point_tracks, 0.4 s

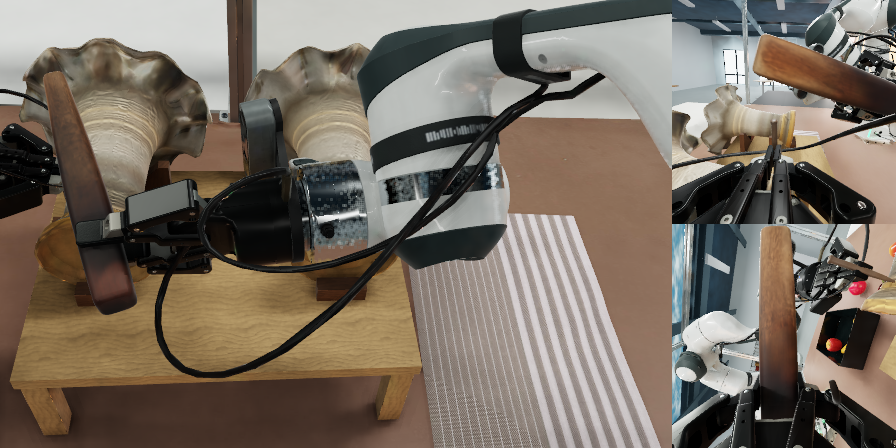R -202 17 567, -98 13 -16, -9 43 90, 41. L -268 -48 706, 97 8 22, 10 71 -70, 6. Camera 812, 9 -67 -74
0: (239.2, 225.8, 0.586)
1: (87.2, 229.0, 0.540)
2: (104.3, 258.8, 0.595)
10: (-46.7, 166.4, 0.679)
11: (77.2, 186.6, 0.696)
12: (81.4, 170.0, 0.715)

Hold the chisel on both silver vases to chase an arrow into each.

0: (219.7, 211.5, 0.592)
1: (73.4, 213.8, 0.562)
2: (79.0, 224.8, 0.581)
10: (-44.8, 154.7, 0.682)
11: (78.8, 169.3, 0.698)
12: (81.8, 156.3, 0.712)
